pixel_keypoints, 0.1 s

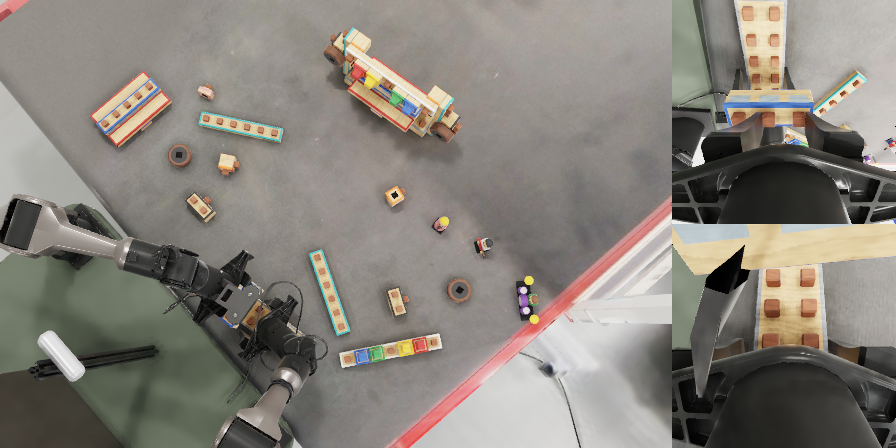R -176 207 1461, -53 -25 81, 60 -78 15, 76. L -188 144 1330, 36 31 88, 58 -81 5, 45. Camera 1498, 0 -14 -99

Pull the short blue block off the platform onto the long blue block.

R447671497409665498438609497 L377565500416567501404601500
